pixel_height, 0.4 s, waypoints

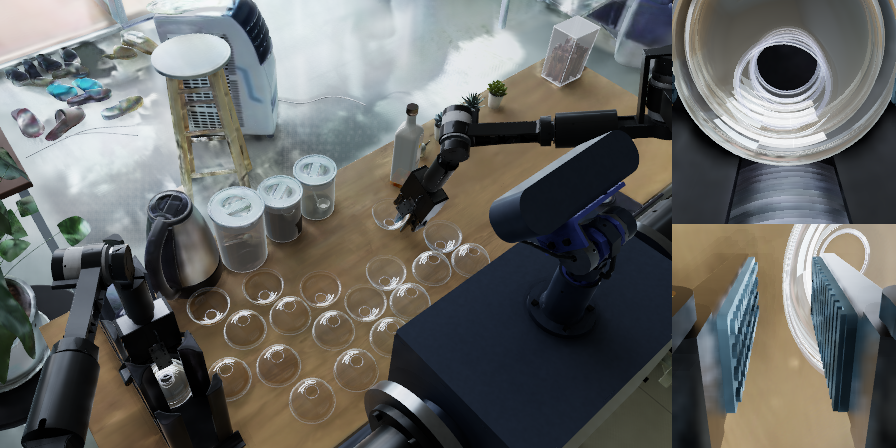R 168 1068 968, -19 93 30, -50 -36 79, 19. L -329 1034 536, -3 100 -1, -82 -3 -57, 74. Camera 1114, 0 74 67, 100 0 0

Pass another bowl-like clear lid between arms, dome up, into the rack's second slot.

R402223043499500501501 L166376075501499499499
